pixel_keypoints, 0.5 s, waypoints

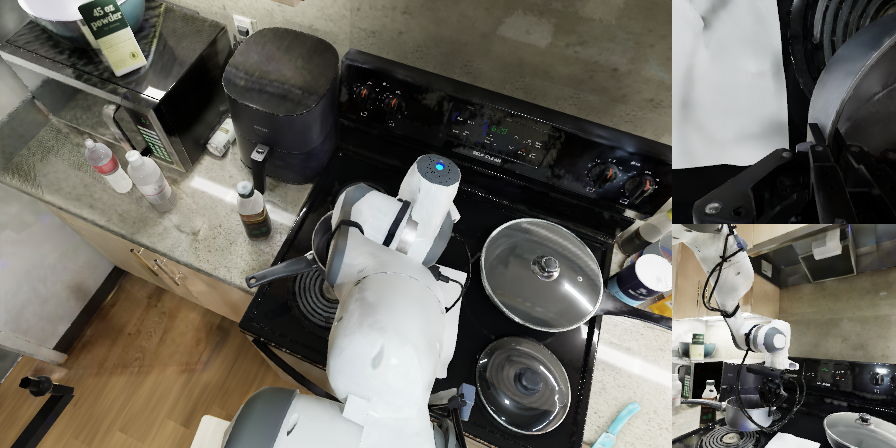R 126 78 960, -9 48 87, -93 -36 10, 7. Camera 1036, 0 -46 -89

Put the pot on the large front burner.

R554560463547591471538587469
